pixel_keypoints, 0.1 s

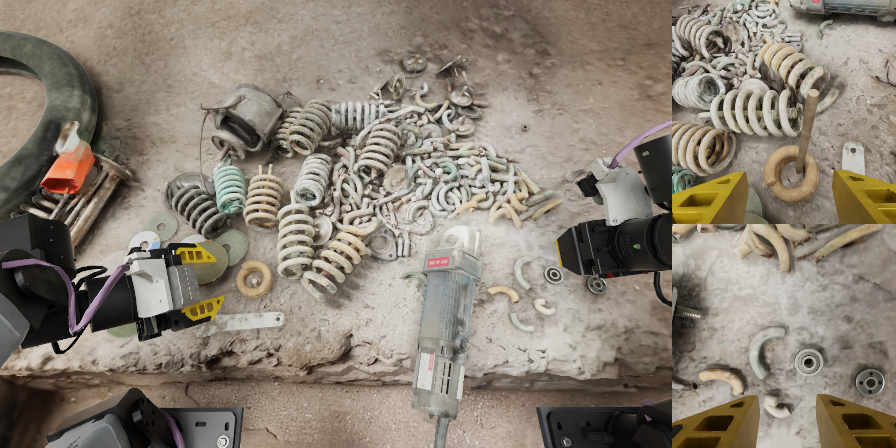R 333 35 501, -4 13 99, 99 -12 6, 29. L -161 74 474, 78 -11 61, 26 95 -17, 44. Camera 582, 0 -45 -89

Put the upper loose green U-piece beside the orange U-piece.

R824524495724539496761531497 L267618500381625499371547501
